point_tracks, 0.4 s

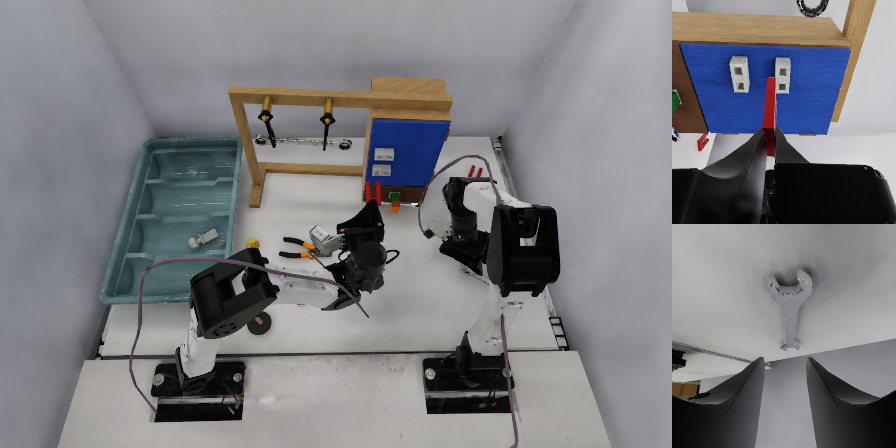R 369 107 981, 27 69 68, 60 -67 44, 35. L 80 -42 876, -13 -84 53, -2 -53 -85, 8. Camera 942, 1 -53 -85
0: (479.2, 234.5, 0.900)
1: (475.0, 273.3, 0.969)
2: (484.3, 258.2, 0.993)
10: (381.2, 251.7, 0.813)
11: (371.2, 202.2, 0.864)
12: (370.5, 209.1, 0.888)

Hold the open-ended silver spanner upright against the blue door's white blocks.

0: (477.7, 240.0, 0.919)
1: (474.0, 277.5, 0.989)
2: (483.0, 262.4, 1.012)
10: (381.2, 251.7, 0.813)
11: (371.1, 203.2, 0.867)
12: (370.6, 208.2, 0.884)
